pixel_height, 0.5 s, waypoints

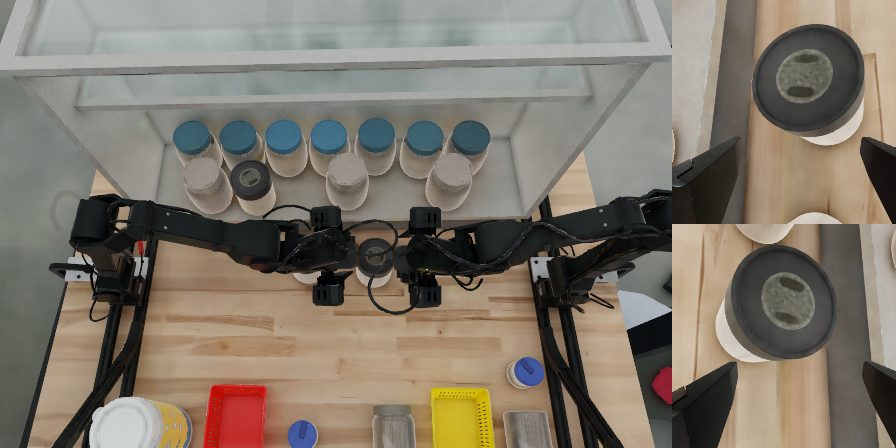R 114 917 347, -50 79 36, 1 -41 91, 67. L 0 921 349, 57 76 30, 2 36 -93, 64. Camera 1051, -2 91 41, 100 2 0

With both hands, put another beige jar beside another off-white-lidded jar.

R394259091500500500501 L355259092500500500499
